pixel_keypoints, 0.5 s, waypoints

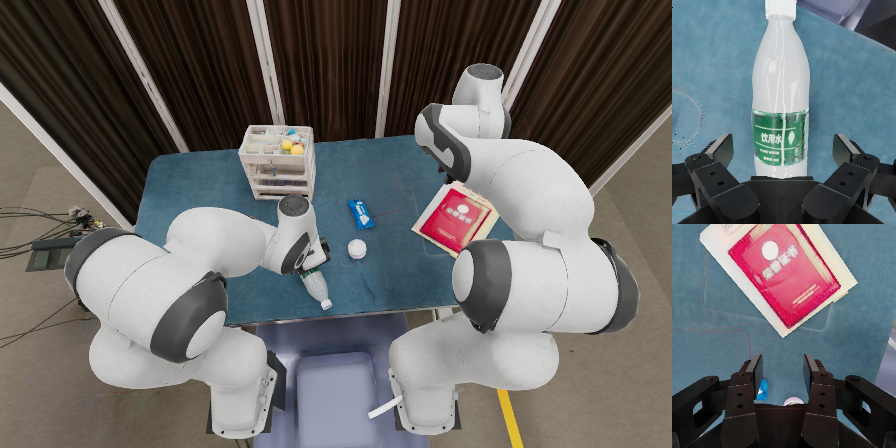R 304 -140 1022, 2 50 86, 25 83 -49, 36. L -88 122 1117, 2 50 86, -88 41 -22, 85. Camera 1118, -2 -51 -86

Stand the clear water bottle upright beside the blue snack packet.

R620380500604411502614438498 L470547549458583544490559545
